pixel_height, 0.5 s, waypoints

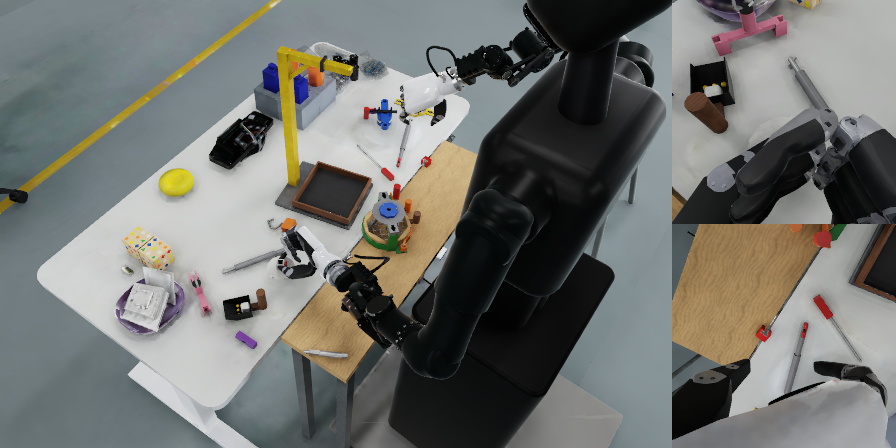R 210 931 1061, 4 100 9, -100 3 6, 51, tips -14 109 193, -15 184 200, -26 128 150, -48 134 143, -69 139 137. L -126 1085 745, -71 70 0, 0 0 100, 18, tips 57 136 191, 60 177 200, 60 135 146, 80 139 136, 101 145 128. Camera 1143, 0 78 62, 100 0 0

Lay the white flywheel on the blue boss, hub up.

R420123213500500500505t500500500i500499500 L299236118475531550482
